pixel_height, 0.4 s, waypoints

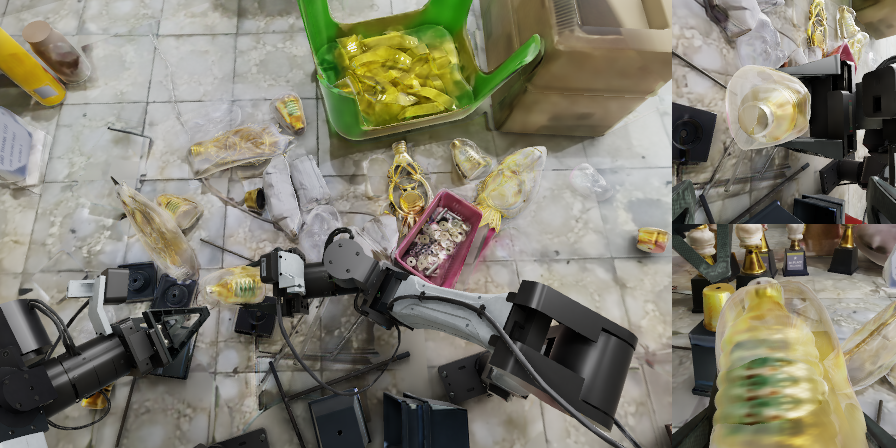R -137 601 76, -98 15 -9, -9 1 100, 60. L -208 524 24, 62 61 49, 67 -74 6, 84. Camera 765, 0 96 29, 100 0 0

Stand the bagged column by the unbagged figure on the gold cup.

R248288179503497507459 L185318241500500500499
